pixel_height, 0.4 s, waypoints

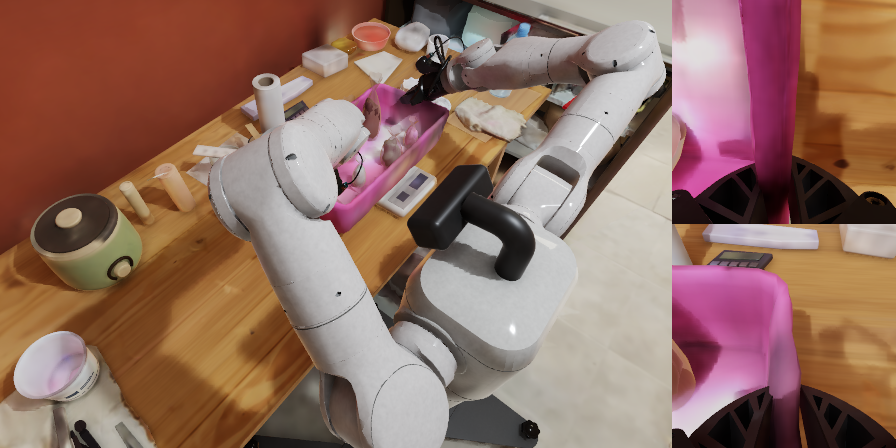R 194 715 958, -60 67 43, 58 0 81, 12. L -88 712 616, -34 91 24, -58 0 -81, 11. Camera 868, 0 81 59, 100 0 0

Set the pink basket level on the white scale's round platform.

R410098149501500500488 L306187150500500500489
